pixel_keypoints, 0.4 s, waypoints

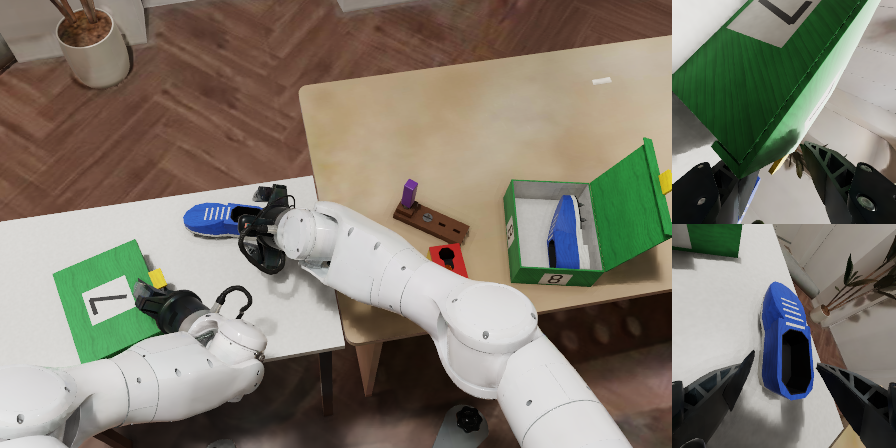R -161 -4 1161, -52 -8 85, 12 -99 -2, 77. L -319 105 1073, -66 -34 67, -60 -30 -74, 44. Camera 1051, 0 -48 -88

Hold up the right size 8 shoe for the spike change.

R443505500414512499415483500 L351636500301584500331597500
